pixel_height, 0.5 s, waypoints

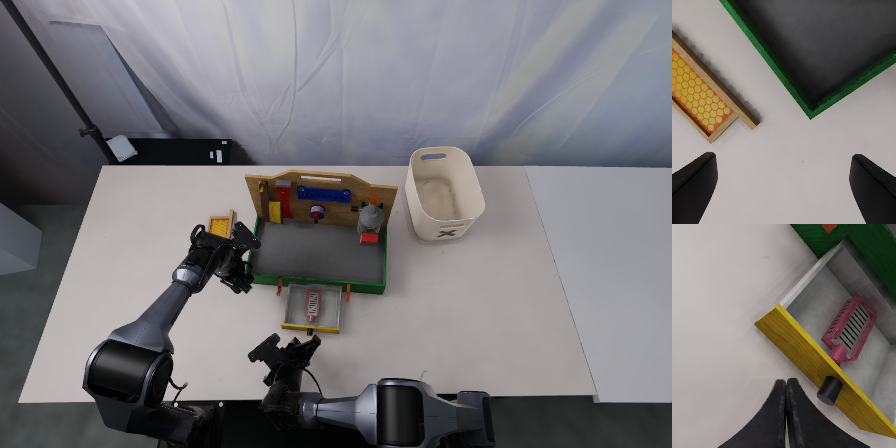R -82 942 177, 2 74 67, 73 -47 49, 0. L -244 866 339, -10 98 18, 70 20 -68, 86. Camera 988, 2 88 48, 100 -2 0

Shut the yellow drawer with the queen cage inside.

R298340025505505498500 L219261112494457489502
